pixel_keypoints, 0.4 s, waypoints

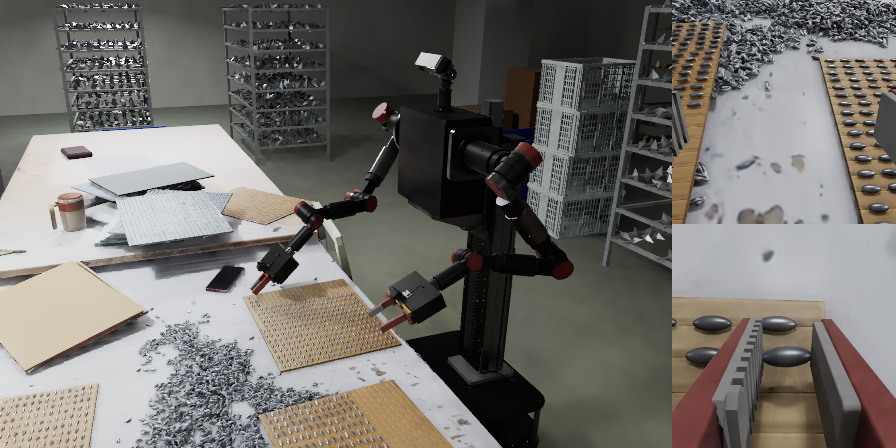R -260 211 1915, -67 74 -2, -38 -31 87, 18. L 110 244 1508, -86 50 -14, -35 -35 87, 70. Camera 888, 0 -94 -34

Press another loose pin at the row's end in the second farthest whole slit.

R445558499421601501419595497 L582607501
